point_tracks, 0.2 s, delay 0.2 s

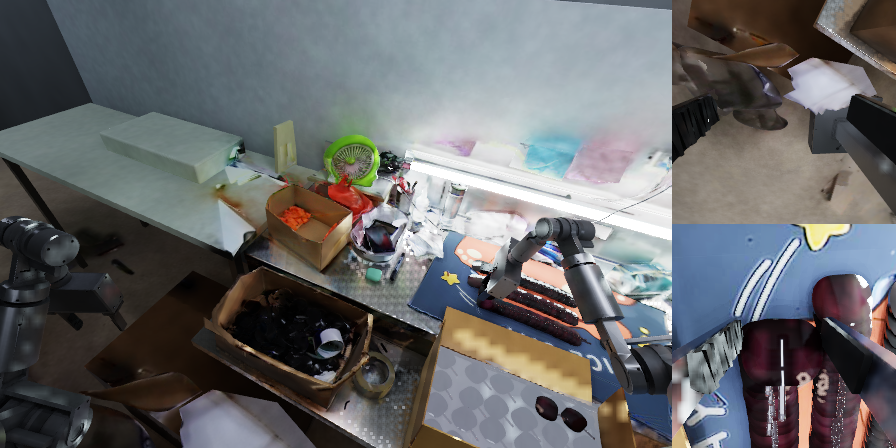R 463 203 998, -16 64 75, 47 -62 63, 57. L -556 236 752, -2 74 67, 100 2 1, 96. Base. Camera 832, 3 -76 -65
0: (505.8, 268.5, 0.908)
1: (482.1, 298.6, 0.974)
2: (486.5, 280.1, 1.023)
10: (72.3, 294.1, 0.671)
11: (124.4, 324.8, 0.752)
12: (74.8, 323.9, 0.752)
base: (0.000, 0.000, 0.000)

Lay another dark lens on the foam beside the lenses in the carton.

0: (521.9, 274.1, 0.863)
1: (493.3, 297.5, 0.950)
2: (500.9, 278.5, 0.984)
10: (72.2, 294.1, 0.671)
11: (124.3, 324.8, 0.752)
12: (74.7, 323.9, 0.751)
